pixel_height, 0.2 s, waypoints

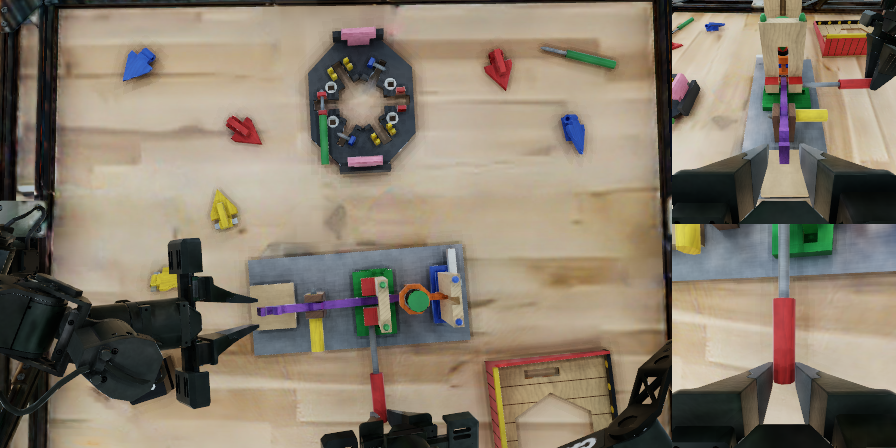R 32 810 -203, -27 94 23, 96 25 9, 17. L -129 751 -68, 82 57 6, 7 1 -100, 26. Camera 870, -3 100 5, 100 3 0

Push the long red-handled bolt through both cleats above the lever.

R381414060499499500483 L249314118500500500501
